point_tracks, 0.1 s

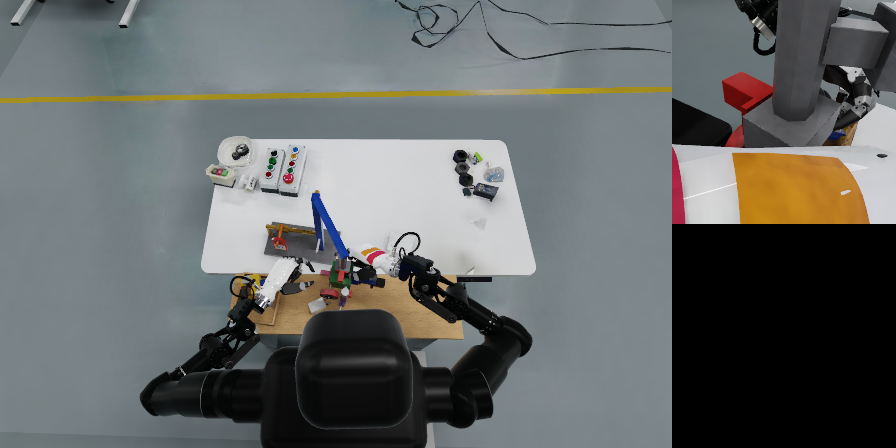R 18 138 1064, -85 50 18, -45 -85 28, 20, tips -70 114 181, -80 164 200, -69 120 144, -87 119 134, -108 124 126. L -70 158 1095, 96 14 23, 5 -92 38, 26, tips -1 142 170, 5 192 183, 17 144 132, 32 153 122, 53 161 116. Camera 1237, -1 -44 -90
0: (377.8, 250.9, 1.043)
1: (345.3, 277.2, 1.059)
2: (339.1, 265.1, 1.070)
3: (-0.070, 0.114, 0.181)
4: (-0.080, 0.164, 0.200)
5: (-0.069, 0.120, 0.144)
6: (-0.087, 0.119, 0.134)
7: (-0.108, 0.124, 0.126)
10: (272.5, 272.2, 1.067)
11: (313.1, 269.3, 1.103)
12: (312.0, 284.3, 1.086)
13: (-0.001, 0.142, 0.170)
14: (0.005, 0.192, 0.183)
15: (0.017, 0.144, 0.132)
16: (0.032, 0.153, 0.122)
17: (0.053, 0.161, 0.116)

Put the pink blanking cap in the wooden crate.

0: (377.8, 250.9, 1.043)
1: (344.1, 274.7, 1.061)
2: (340.4, 267.4, 1.068)
10: (274.6, 268.8, 1.062)
11: (314.7, 265.3, 1.106)
12: (313.7, 282.1, 1.087)
